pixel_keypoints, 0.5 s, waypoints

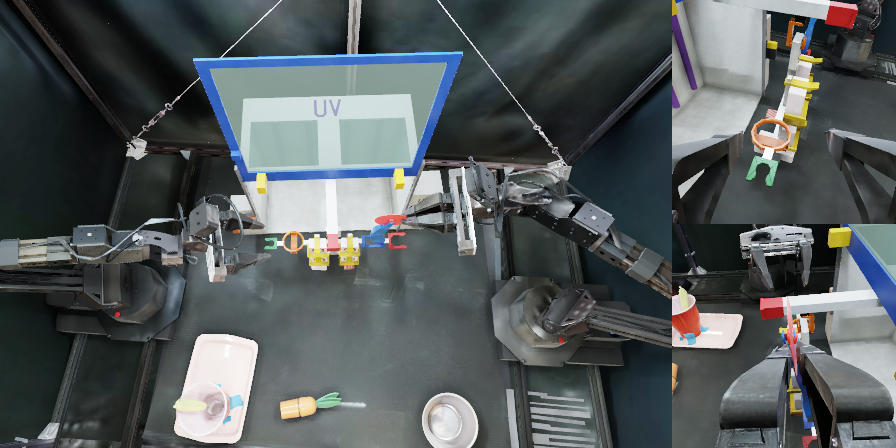R 124 -9 719, -97 10 20, -1 -91 42, 2. L -149 34 820, 91 -3 41, 23 85 -46, 61. Camera 1000, 1 -39 -92

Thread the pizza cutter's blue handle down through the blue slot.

R630463523562485520561473516 L364529527427557523422500523
